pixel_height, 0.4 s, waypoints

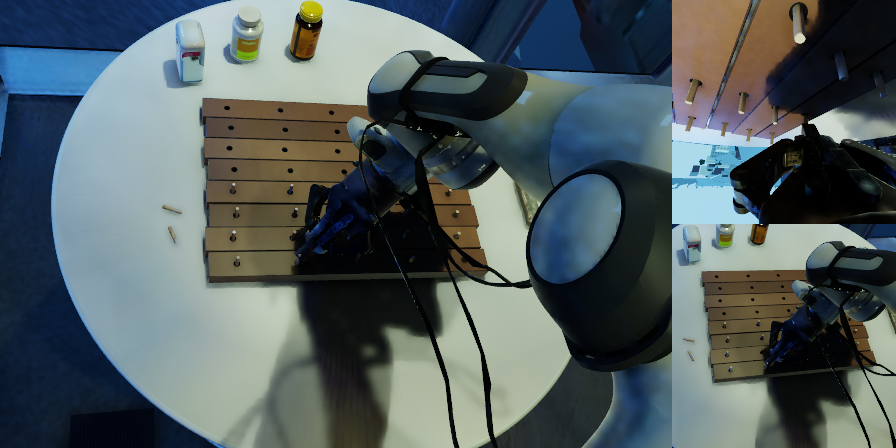R 129 797 409, -56 70 -44, 62 0 -79, 4. Camera 850, 19 85 49, 98 -21 0

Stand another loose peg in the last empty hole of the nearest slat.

R306252050500500500496
